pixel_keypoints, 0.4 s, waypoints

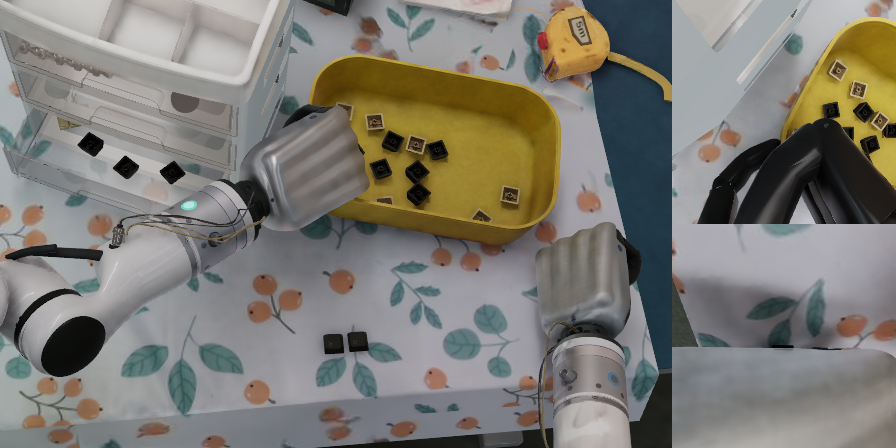R 249 74 948, 29 31 90, -21 -90 38, 24, tips -11 98 112, -27 120 138, -27 80 81, -39 88 64, -56 85 55. L -28 -51 925, -6 3 100, 93 -36 7, 3, tips 1 100 106, 23 108 136, 24 80 83, 37 88 66, 53 88 56. Camera 866, 11 -41 -90

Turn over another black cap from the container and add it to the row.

R816544501766653498750578501t500500500i500499500 L475400500480413500463423500t500500501i500500500
